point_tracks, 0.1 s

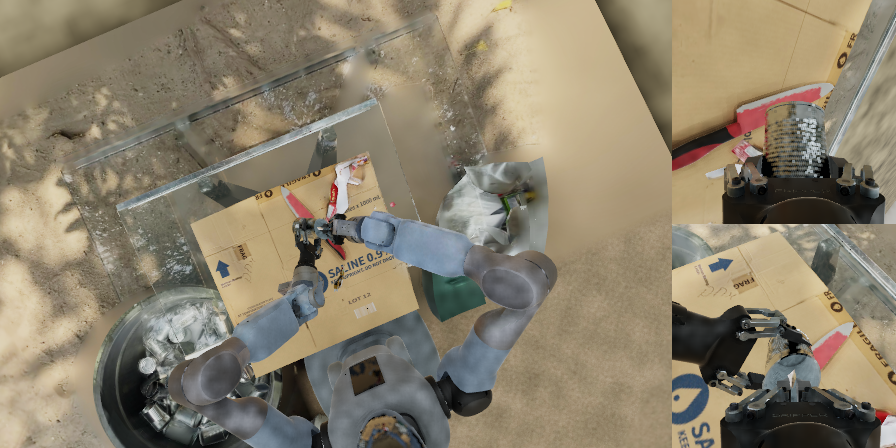R -44 15 1228, -52 -1 85, 9 -99 5, 8. L -83 10 1276, 4 -72 70, -55 -59 -58, 70. Camera 1380, 0 -5 -100
0: (342.3, 229.4, 1.126)
1: (321.7, 233.0, 1.228)
2: (322.5, 224.3, 1.229)
10: (307.8, 255.0, 1.192)
11: (302.7, 218.7, 1.250)
12: (318.9, 234.9, 1.302)

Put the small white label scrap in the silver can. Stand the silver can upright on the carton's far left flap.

0: (339.9, 229.4, 1.136)
1: (319.7, 231.8, 1.238)
2: (320.3, 225.6, 1.239)
10: (307.8, 255.0, 1.193)
11: (304.6, 220.7, 1.256)
12: (317.1, 233.1, 1.296)
